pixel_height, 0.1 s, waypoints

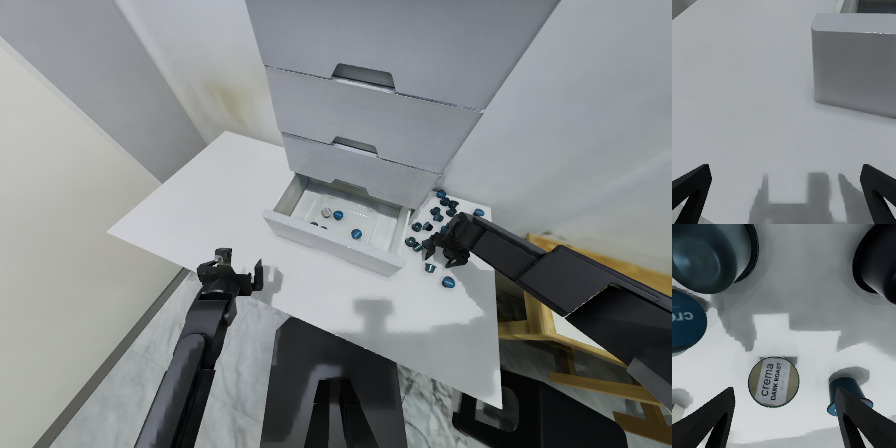R 366 609 223, -13 95 -30, 91 0 -42, 66. L -252 513 178, -9 54 84, 99 15 1, 99. Base. Camera 655, 2 86 51, 100 -3 0

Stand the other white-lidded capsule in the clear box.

R435262040499501502501 L241262141500500500500 B500500500
